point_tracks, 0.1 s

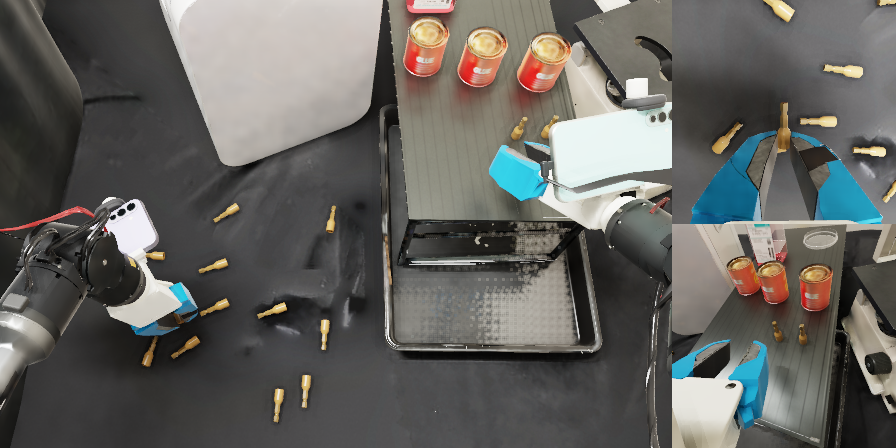R 229 -89 767, -28 -47 83, 96 -12 25, 26. L -221 132 849, 8 31 95, 87 -49 8, 11. Camera 886, 2 -40 -92
0: (573.7, 195.4, 0.666)
1: (500.0, 155.9, 0.761)
2: (532.2, 152.7, 0.772)
10: (146.8, 301.7, 0.735)
11: (189.0, 312.3, 0.850)
12: (169.4, 323.3, 0.848)

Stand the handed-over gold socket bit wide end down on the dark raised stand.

0: (562.6, 214.0, 0.654)
1: (481.4, 174.4, 0.743)
2: (513.2, 170.2, 0.760)
10: (153.4, 302.1, 0.711)
11: (199.2, 308.5, 0.825)
12: (185.8, 313.5, 0.827)
